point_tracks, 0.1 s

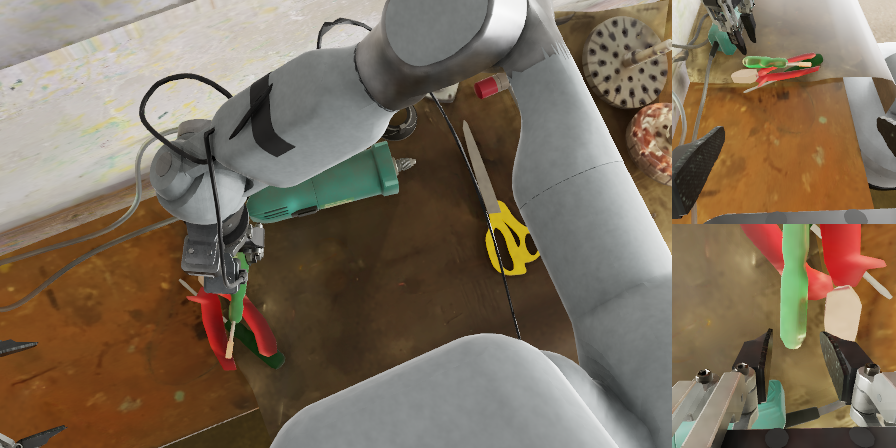R -136 48 1243, 0 29 96, -100 -3 1, 37. L -335 190 1086, 72 -16 68, 39 90 -19, 100. Camera 1292, 0 -21 -98
0: (225.7, 234.3, 1.128)
1: (257.1, 259.8, 1.243)
2: (215.2, 258.4, 1.243)
10: (-47.5, 415.2, 1.005)
11: (70.5, 432.4, 1.074)
12: (37.3, 337.5, 1.098)

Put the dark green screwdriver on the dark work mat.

0: (226.2, 236.1, 1.135)
1: (257.3, 261.5, 1.249)
2: (215.2, 260.2, 1.250)
10: (-47.5, 414.9, 1.005)
11: (70.6, 432.2, 1.074)
12: (37.4, 337.4, 1.098)
